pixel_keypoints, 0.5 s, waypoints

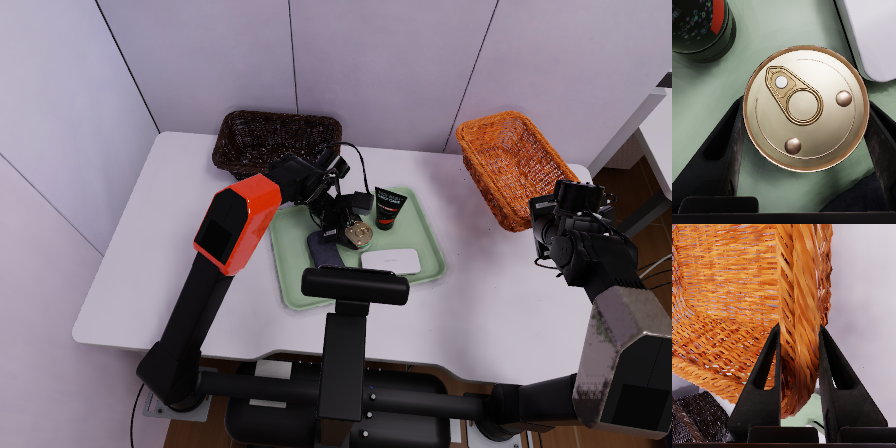R 407 -6 827, 19 -17 97, 23 96 13, 20. L 50 26 953, 63 53 57, -23 83 -52, 65. Camera 855, 2 -53 -85

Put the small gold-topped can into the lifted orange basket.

R720512491700486493701500490 L467455372503518392508492373
